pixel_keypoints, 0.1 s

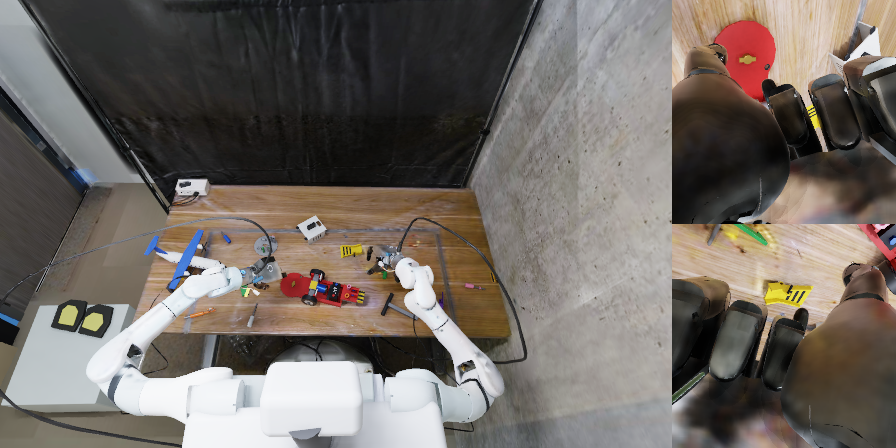R 124 157 1332, -36 55 75, -14 76 -63, 47, tips -32 -133 241, -29 -190 242, -7 -144 142, 13 -146 138, 32 -150 128. L -238 216 1336, -14 35 93, 75 -58 33, 41, tips -36 144 233, -37 196 234, -12 152 144, 5 158 133, 24 162 123. Camera 1373, 2 -55 -83

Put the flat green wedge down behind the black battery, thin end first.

R547539500534549502532576497i500500500l500500500 L428579506436582504425593508m500500500
